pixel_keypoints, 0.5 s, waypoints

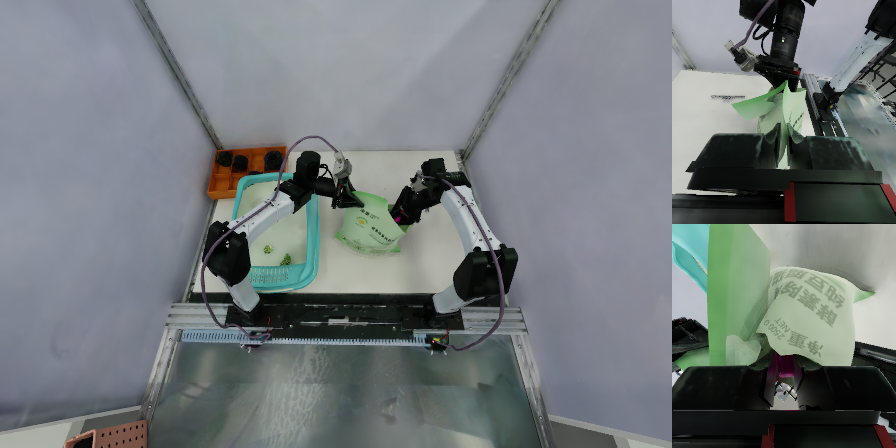R 178 -13 863, -57 26 78, 74 57 35, 21. L 78 -70 827, 98 18 2, -13 78 -62, 10. Camera 970, -3 -49 -87

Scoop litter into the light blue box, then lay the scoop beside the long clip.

R582476507550490507554494500 L489455502526469508527462500
